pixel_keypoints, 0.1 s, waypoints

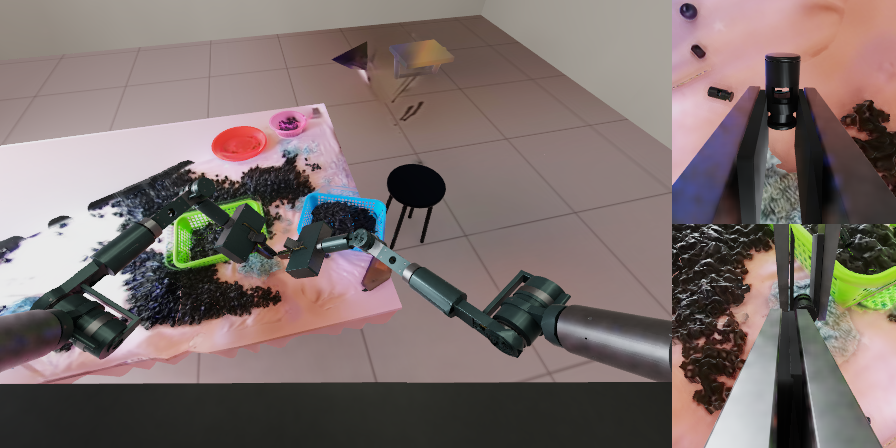R -157 92 860, -77 20 61, 25 -78 58, 0. L -204 92 894, 57 59 57, -25 79 -56, 10. Base. Camera 911, 0 -59 -80

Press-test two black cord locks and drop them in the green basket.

R484537478453551481455542481 L396500510423537525426527518 B500500499
